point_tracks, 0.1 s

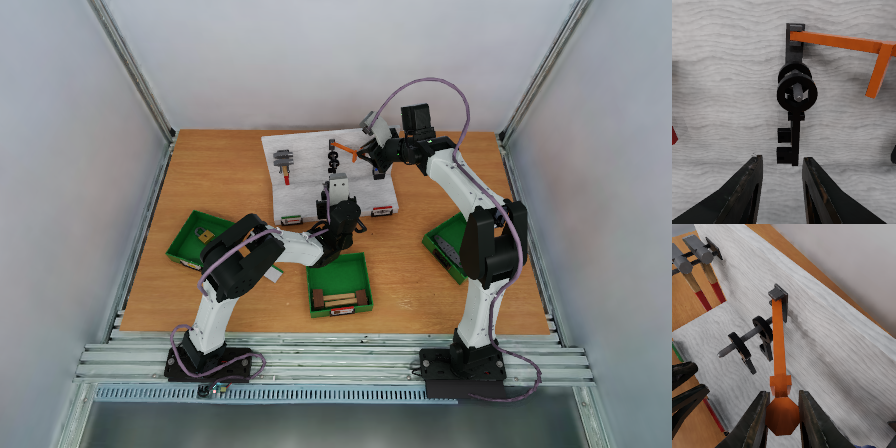R 70 -189 960, -69 -11 72, 56 -71 42, 18. L -8 -105 992, -11 -79 61, 99 -10 5, 25. Camera 951, 1 -50 -86
0: (400.1, 150.2, 0.874)
1: (358.9, 156.3, 0.952)
2: (366.7, 147.0, 0.969)
10: (338.1, 220.0, 0.919)
11: (341.5, 184.4, 0.993)
12: (324.8, 186.1, 0.991)

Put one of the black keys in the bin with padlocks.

0: (400.0, 150.9, 0.875)
1: (358.9, 157.2, 0.953)
2: (366.6, 148.0, 0.970)
10: (341.5, 219.4, 0.930)
11: (344.1, 184.8, 1.005)
12: (327.5, 186.3, 1.002)
